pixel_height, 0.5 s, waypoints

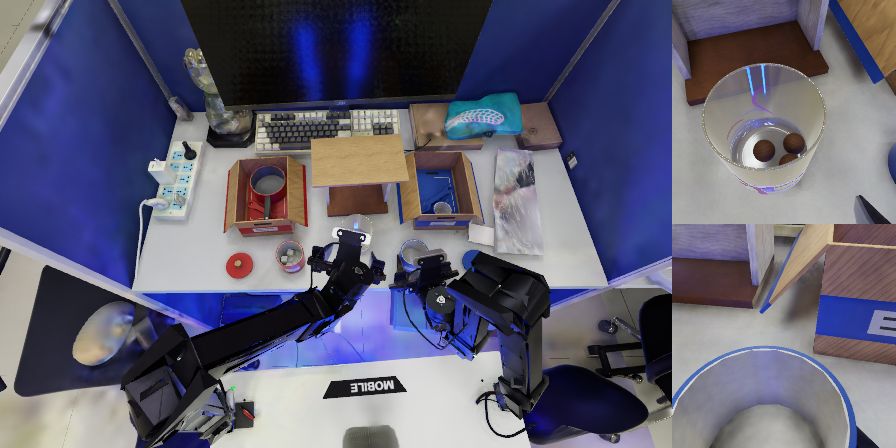R 182 806 301, -21 28 94, 98 0 21, 70. L 25 729 288, 20 56 80, 97 0 -25, 88. Camera 833, -1 90 44, 100 2 0

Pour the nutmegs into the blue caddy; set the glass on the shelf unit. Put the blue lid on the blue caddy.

R415258041499499499519 L351251104500500500501
